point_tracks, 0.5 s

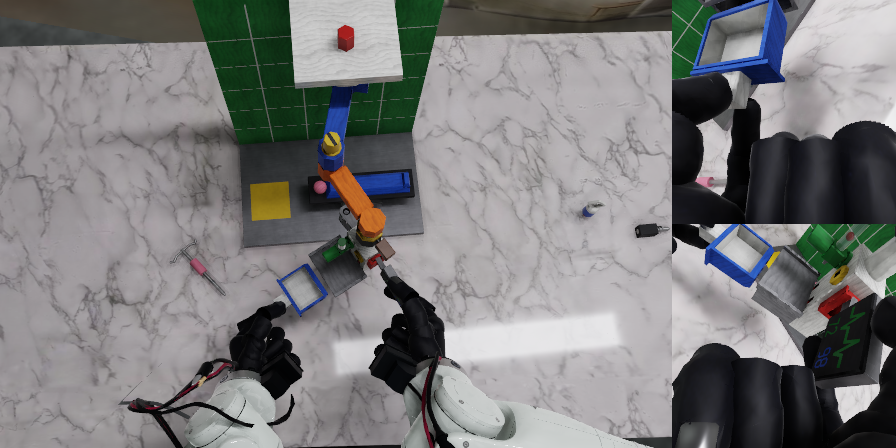R 74 91 945, -36 -90 23, 0 -25 -97, 41, tips -23 -128 201, -10 -177 195, -30 -137 94, -13 -136 82, 2 -128 80. L -85 115 1013, 31 -93 21, 5 23 97, 10, tips -24 157 180, -16 163 175, -29 139 86, -18 136 76, 1 130 70. Camera 1124, 0 -29 -96
0: (426.4, 377.8, 0.918)
1: (389.5, 295.4, 0.975)
2: (393.0, 288.4, 0.916)
3: (-0.023, -0.128, 0.201)
4: (-0.010, -0.177, 0.195)
5: (-0.030, -0.137, 0.094)
6: (-0.013, -0.136, 0.082)
7: (0.002, -0.128, 0.080)
10: (248.7, 386.7, 0.988)
11: (278.0, 306.0, 1.028)
12: (275.4, 303.4, 0.999)
13: (-0.024, 0.157, 0.180)
14: (-0.016, 0.163, 0.175)
15: (-0.029, 0.139, 0.086)
16: (-0.018, 0.136, 0.076)
17: (0.001, 0.130, 0.070)

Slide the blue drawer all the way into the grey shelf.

0: (426.4, 377.7, 0.918)
1: (390.6, 293.1, 0.955)
2: (391.7, 290.8, 0.935)
4: (-0.010, -0.177, 0.196)
10: (254.0, 382.2, 0.989)
11: (283.3, 301.5, 1.024)
12: (281.6, 299.7, 1.004)
13: (-0.024, 0.158, 0.180)
